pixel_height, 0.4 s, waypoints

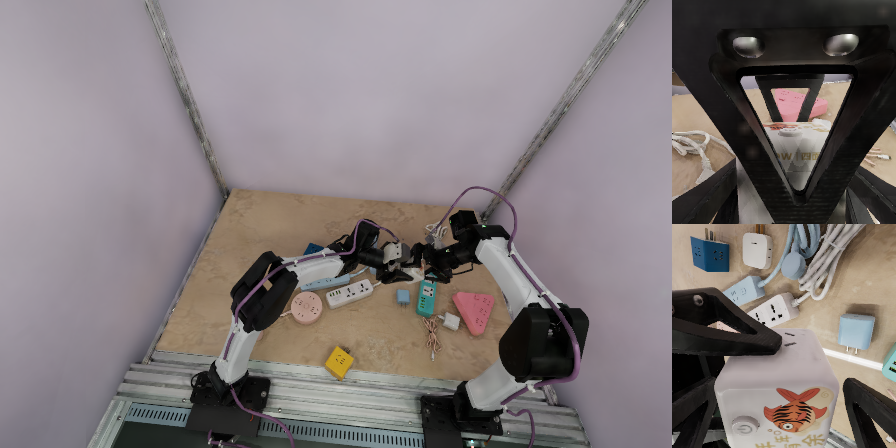R 253 688 398, -59 80 11, 79 60 -11, 84. L 237 689 403, 95 30 -13, -15 3 -99, 57. Camera 871, 2 77 64, 100 -3 0

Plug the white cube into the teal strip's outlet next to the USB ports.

R414270183500500500496 L408269182500500500460
